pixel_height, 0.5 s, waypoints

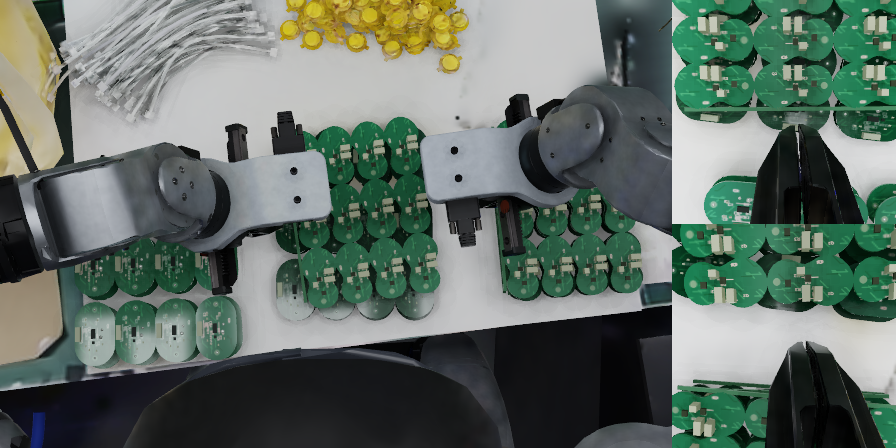R 108 685 125, -41 91 -8, -12 3 99, 0. L -47 679 106, 41 91 4, 14 -1 -99, 0. Camera 726, 0 99 15, 100 0 0

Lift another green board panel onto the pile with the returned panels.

R452194045502497501500 L270220047500500500500
